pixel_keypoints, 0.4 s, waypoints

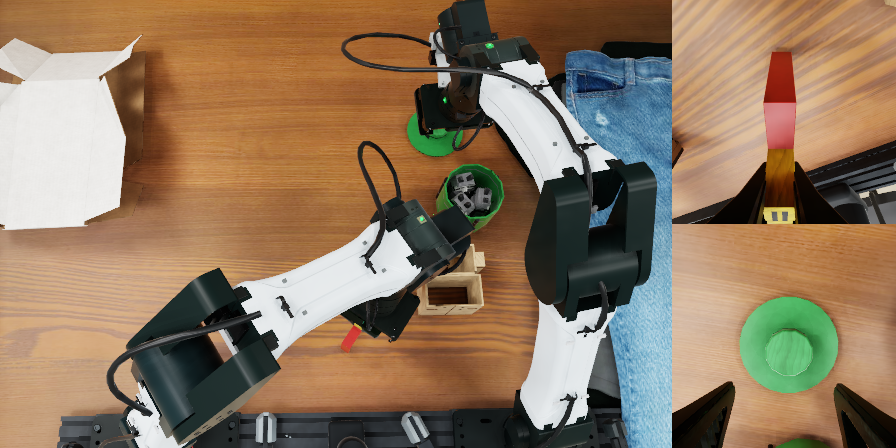R 169 -166 894, -5 6 100, 99 -12 6, 61. L 35 135 786, -16 51 85, 83 54 -17, 14. Camera 866, 2 -32 -95

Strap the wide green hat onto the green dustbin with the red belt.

R630312512581347509634339511 L545592500533654501517637499
